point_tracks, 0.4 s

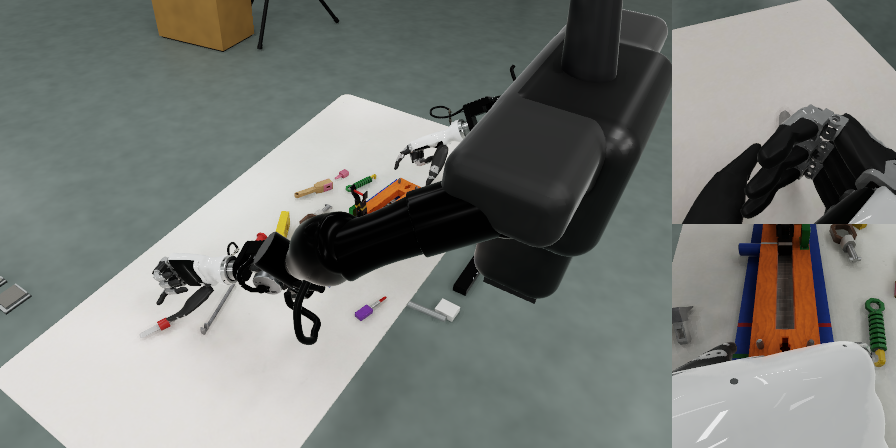R 194 -120 1346, -50 86 -1, -75 -43 50, 87, tips -35 88 226, -23 191 198, -40 120 158, -60 125 150, -80 130 142. L -333 167 1029, -59 80 14, -57 -53 62, 40, tips 36 115 225, 31 172 207, 41 123 159, 61 128 151, 82 134 144. Camera 841, 0 -76 -65
0: (436.3, 135.8, 1.348)
1: (430.4, 185.0, 1.319)
2: (395.6, 168.7, 1.373)
3: (-0.035, 0.088, 0.226)
4: (-0.023, 0.191, 0.198)
5: (-0.040, 0.120, 0.158)
6: (-0.060, 0.125, 0.150)
7: (-0.080, 0.130, 0.142)
10: (198.5, 261.6, 1.012)
11: (158.7, 300.7, 1.048)
12: (170.0, 320.2, 1.011)
13: (0.036, 0.115, 0.225)
14: (0.031, 0.172, 0.207)
15: (0.041, 0.123, 0.159)
16: (0.061, 0.128, 0.151)
17: (0.082, 0.134, 0.144)

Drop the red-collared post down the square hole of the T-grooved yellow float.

0: (436.3, 135.8, 1.348)
1: (431.3, 185.4, 1.318)
2: (394.6, 168.3, 1.375)
10: (198.8, 268.4, 1.021)
11: (159.7, 307.2, 1.057)
12: (170.7, 326.5, 1.020)
